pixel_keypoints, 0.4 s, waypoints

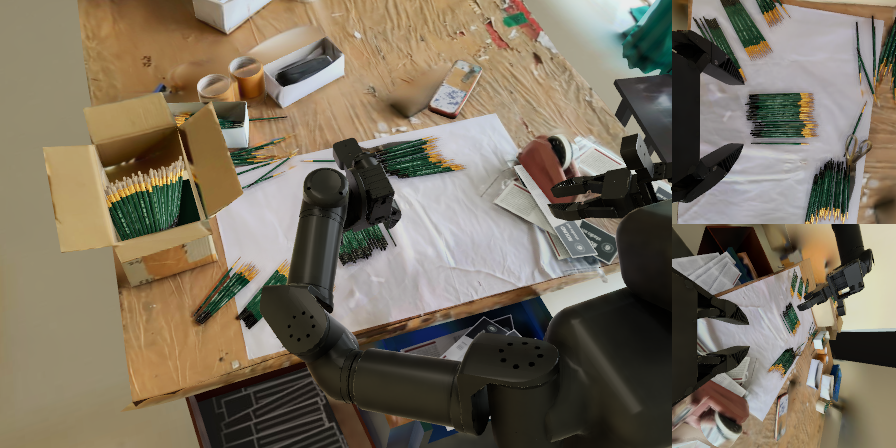R 432 -46 1255, -78 9 62, 35 -75 55, 38. L 54 25 1313, -3 44 90, 93 -32 18, 94. Camera 1149, 0 -59 -81

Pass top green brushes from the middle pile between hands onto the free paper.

R782454500716482501721449500 L530476518552510514502537511
